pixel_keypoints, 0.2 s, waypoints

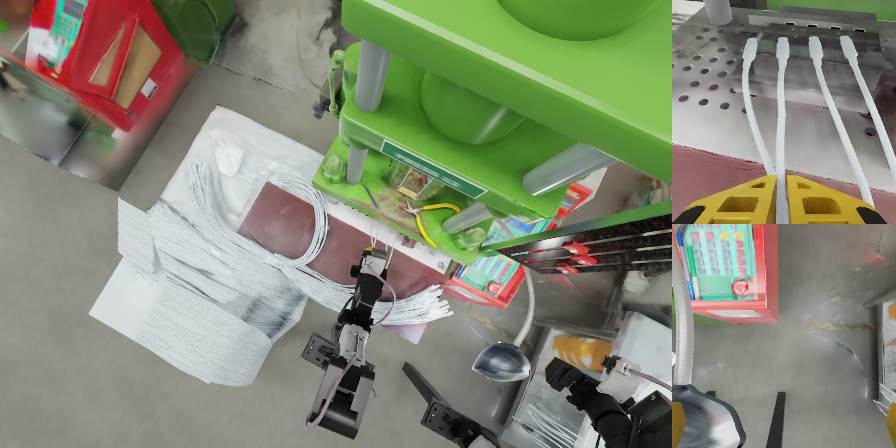R 525 325 759, 20 -26 94, 88 46 -6, 94. L 109 79 1034, 23 -81 55, 97 25 -4, 3. Camera 1107, 0 -16 -99

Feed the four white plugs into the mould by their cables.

R771789500 L529590498541536496536535496
